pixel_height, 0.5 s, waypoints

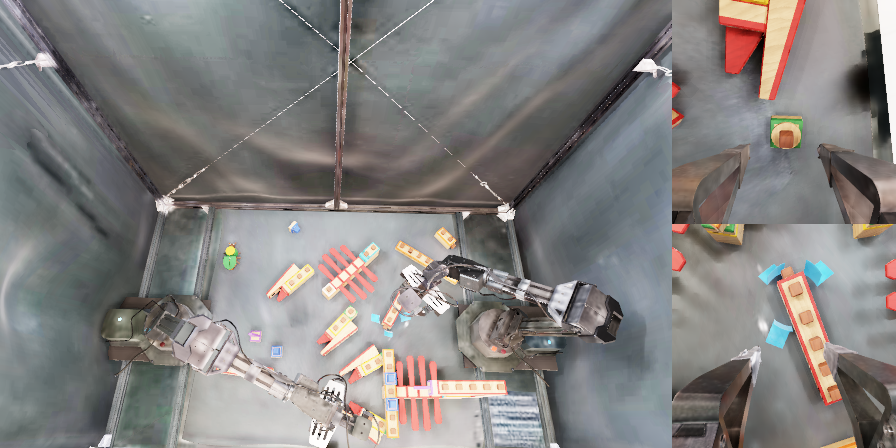R 235 1128 282, -30 93 -23, -61 1 79, 47. L -5 1187 5, 0 100 0, -32 -1 -95, 56. Camera 1235, 2 90 43, 100 -2 0

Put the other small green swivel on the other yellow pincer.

R409305107500500500501 L323411019500502501501
